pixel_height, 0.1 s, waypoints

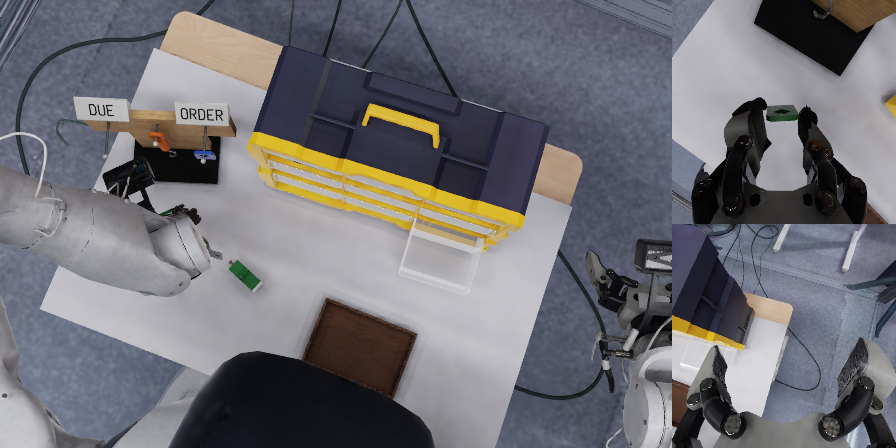R 399 1055 121, 7 56 83, 100 0 -8, 120. L -270 1279 206, -19 91 37, 89 0 45, 31. Camera 1376, 0 99 15, 100 0 0

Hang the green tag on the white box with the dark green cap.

L199237065500477499469
